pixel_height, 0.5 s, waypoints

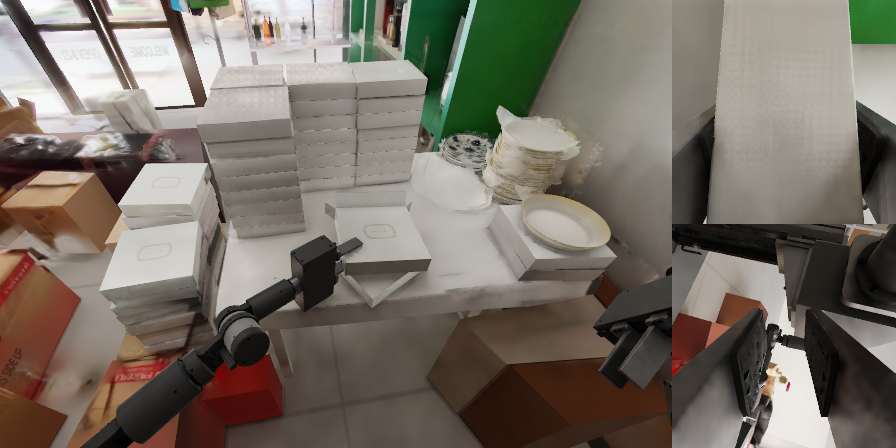R 338 363 127, -78 20 -59, -3 -96 -29, 20. L 40 517 450, 77 8 64, 6 -100 6, 43. Base. Head 0 44. Camera 614, 0 69 72, 100 0 0

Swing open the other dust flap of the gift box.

R625373250500500500526 L354254087498500504499 B500500499 E500499
